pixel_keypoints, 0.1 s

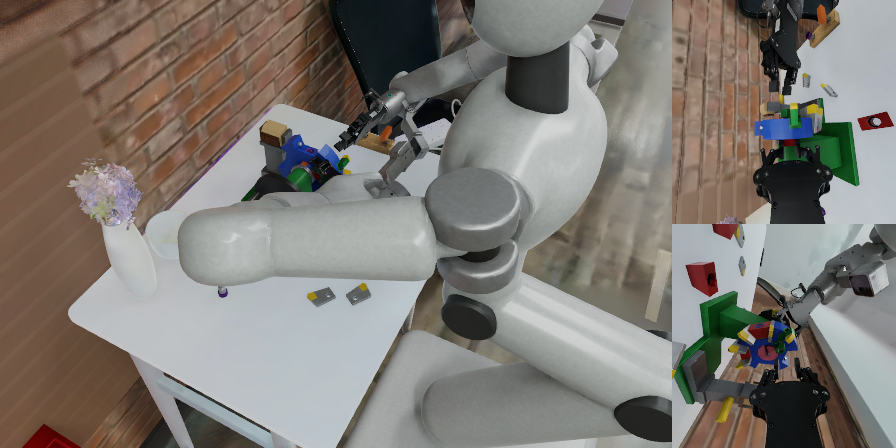R 17 -179 1258, -61 55 -57, 33 -48 -81, 28. L -30 -100 1196, -43 -30 85, 44 75 49, 20. Camera 983, 0 -68 -73

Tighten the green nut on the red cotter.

R540344506504387503512371507 L512449500489437499482418501
